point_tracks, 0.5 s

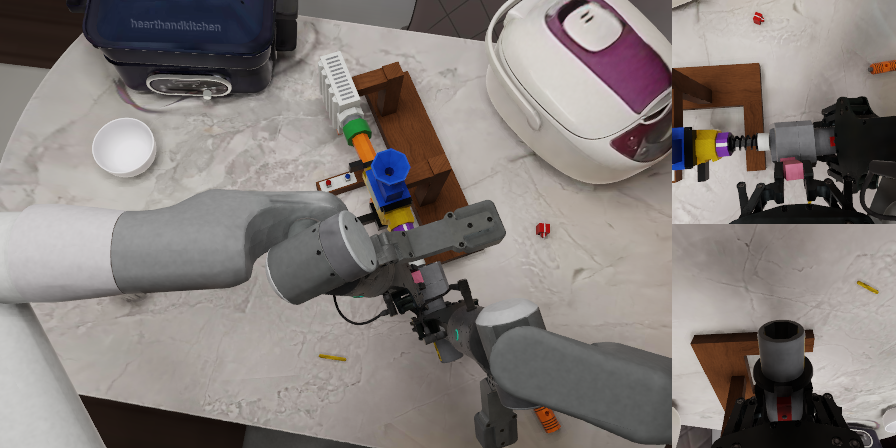R 139 125 751, -10 4 99, -94 32 -11, 34. L 99 71 703, 45 15 88, 32 89 -32, 18. Camera 949, 0 -31 -95
0: (465.9, 327.5, 0.631)
1: (454.4, 307.6, 0.753)
2: (418.5, 320.8, 0.748)
10: (376.6, 272.2, 0.597)
11: (417.8, 292.1, 0.697)
12: (407.1, 265.2, 0.709)

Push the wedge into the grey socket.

0: (466.9, 328.3, 0.636)
1: (445.5, 314.2, 0.756)
2: (432.3, 319.0, 0.754)
10: (377.9, 272.4, 0.588)
11: (416.9, 287.4, 0.690)
12: (411.2, 272.9, 0.696)
